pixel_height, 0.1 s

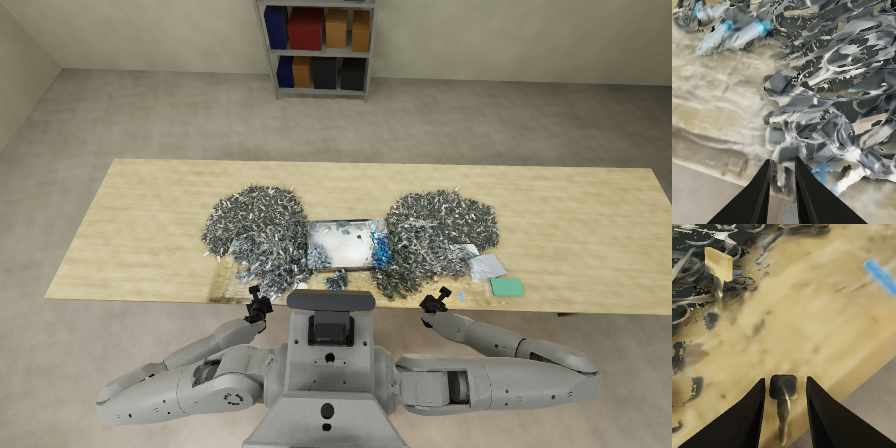R 451 1313 245, 38 80 47, 78 0 -62, 32. L -351 1313 252, -17 80 58, 96 0 27, 19. Camera 1327, 0 90 44, 100 0 0

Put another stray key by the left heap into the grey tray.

R434301014500500500501 L262299014500500500498
